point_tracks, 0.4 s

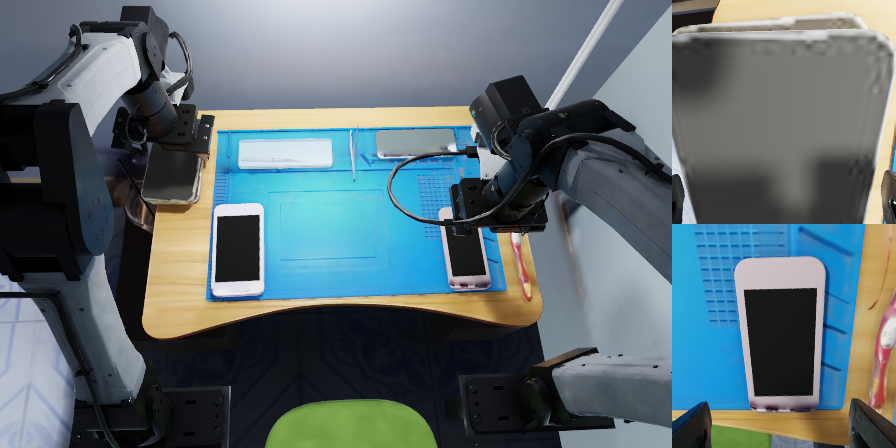R 205 1 684, -5 34 94, 100 -4 7, 68. L -262 -119 787, -4 35 94, 100 6 2, 98. Camera 723, 3 -37 -93
0: (514.1, 190.1, 0.572)
1: (450.1, 225.8, 0.681)
2: (510.9, 223.5, 0.687)
10: (151.0, 108.5, 0.675)
11: (211.0, 153.2, 0.788)
12: (138.3, 148.6, 0.786)

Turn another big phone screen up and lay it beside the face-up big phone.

0: (514.5, 190.3, 0.570)
1: (450.6, 225.8, 0.680)
2: (510.8, 223.4, 0.686)
10: (151.4, 107.3, 0.676)
11: (210.8, 151.6, 0.790)
12: (137.9, 146.5, 0.787)
